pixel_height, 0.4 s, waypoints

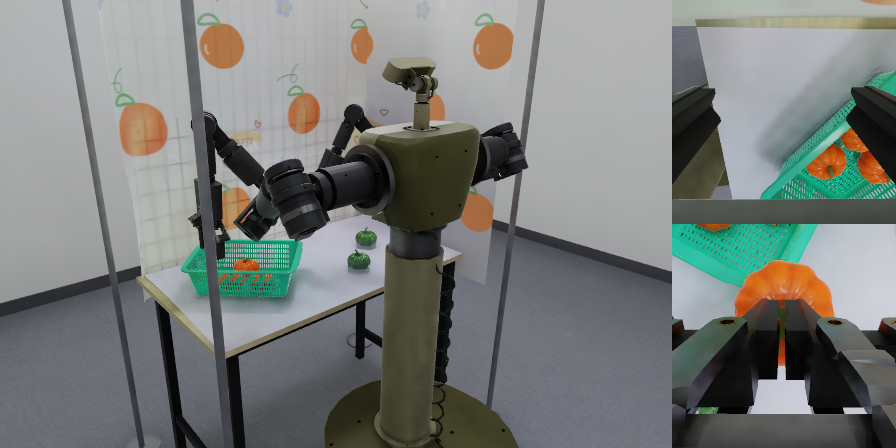R -82 527 1610, -41 91 -10, -42 -9 90, 3. L -333 535 1232, -2 100 -1, -63 0 78, 78. Camera 746, 0 34 94, 100 0 0

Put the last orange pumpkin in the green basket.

R285229175491521506497 L212254211500500500500
